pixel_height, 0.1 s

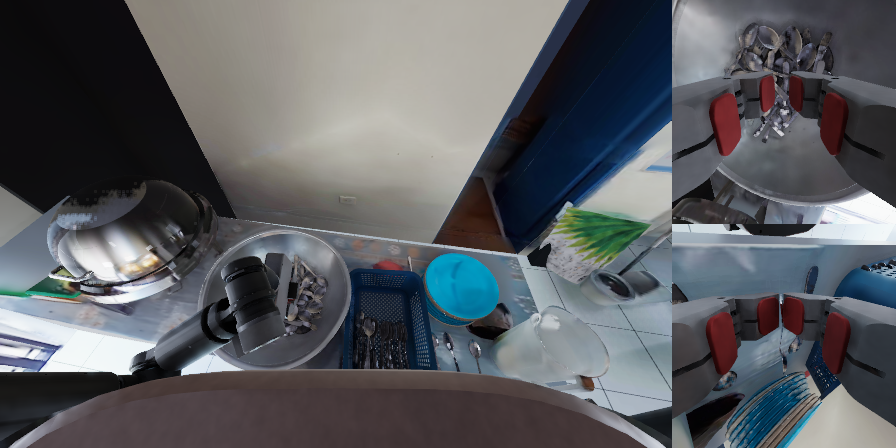R 407 925 70, -51 73 46, -81 -59 3, 8. L -145 716 289, 0 96 29, -10 29 -95, 23. Base. Head 0 50. Camera 943, 0 77 63, 100 0 0

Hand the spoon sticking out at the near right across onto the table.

R459384018500500500499 L292296228500500500508 B500500500
